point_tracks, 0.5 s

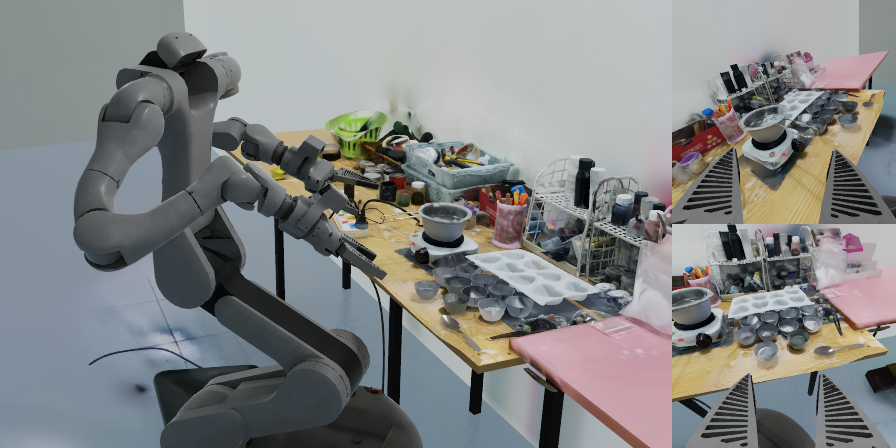R 86 89 1747, 78 50 37, 19 38 -91, 84. L 75 -67 2052, 87 46 -19, -44 54 -72, 119. Camera 799, 0 -94 -34
0: (332.4, 237.4, 1.702)
1: (369.6, 254.8, 1.794)
2: (380.5, 274.8, 1.699)
10: (325.0, 177.6, 2.075)
11: (353.6, 212.4, 2.002)
12: (375.9, 184.8, 2.102)

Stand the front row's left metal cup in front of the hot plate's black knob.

0: (345.7, 236.9, 1.713)
1: (377.7, 255.1, 1.812)
2: (393.3, 273.7, 1.718)
10: (325.0, 177.6, 2.075)
11: (353.6, 212.4, 2.002)
12: (375.9, 184.9, 2.102)
